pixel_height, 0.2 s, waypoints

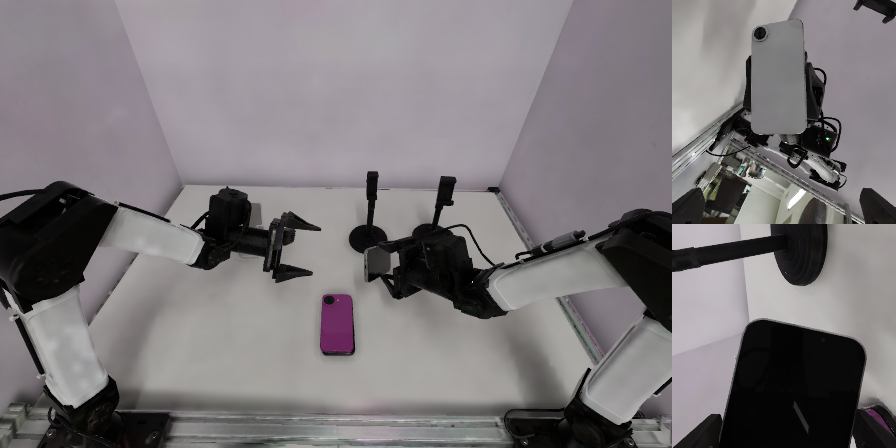R 115 547 501, -56 43 71, 12 89 -44, 77. L -50 490 475, 98 18 -5, 18 -86 48, 94. Camera 661, 0 66 75, 100 -1 0

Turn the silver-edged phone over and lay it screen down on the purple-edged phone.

R373252140516500519481 L311251172500500500500
